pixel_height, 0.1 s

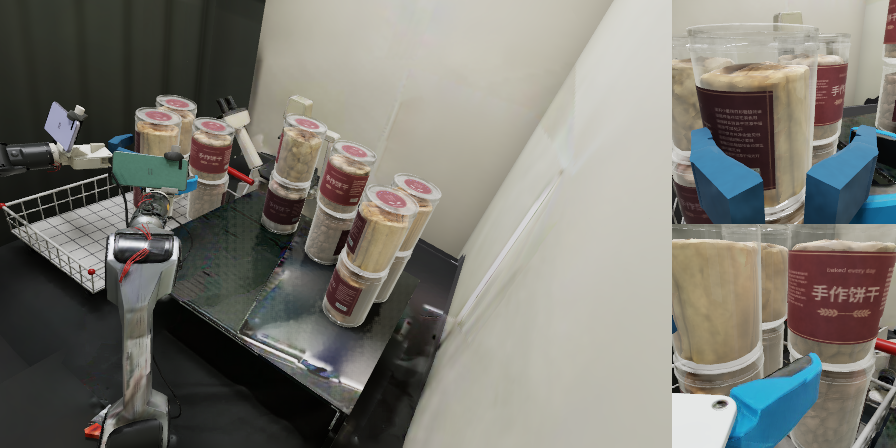R -316 553 947, -24 8 97, 97 3 24, 120. L -390 507 965, 71 -5 70, 70 1 -71, 119. Camera 800, 15 51 85, 96 -29 0

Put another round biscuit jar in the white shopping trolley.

R176178256501505497501 L136148308498495499501
